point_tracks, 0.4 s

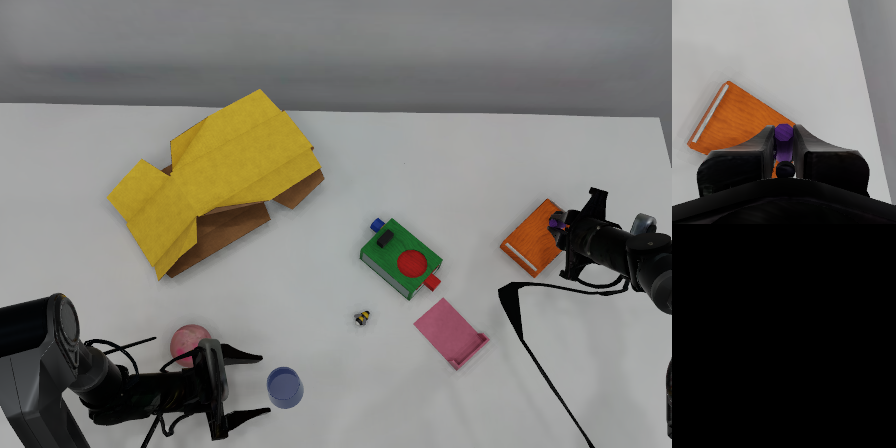R 365 1 1030, -21 -22 95, 28 -95 -16, 13. L -123 250 977, 84 6 54, -19 -90 40, 74. Camera 1065, 1 -41 -91
0: (604.0, 243.1, 0.916)
1: (555.4, 234.2, 1.033)
2: (562.0, 215.4, 1.028)
10: (181.7, 391.9, 0.913)
11: (252.6, 355.5, 0.996)
12: (261.3, 415.9, 0.959)

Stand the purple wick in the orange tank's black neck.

0: (623.4, 230.0, 0.939)
1: (563.2, 219.5, 1.046)
2: (569.6, 209.4, 1.047)
10: (181.7, 392.0, 0.913)
11: (252.6, 355.6, 0.996)
12: (261.3, 416.0, 0.959)
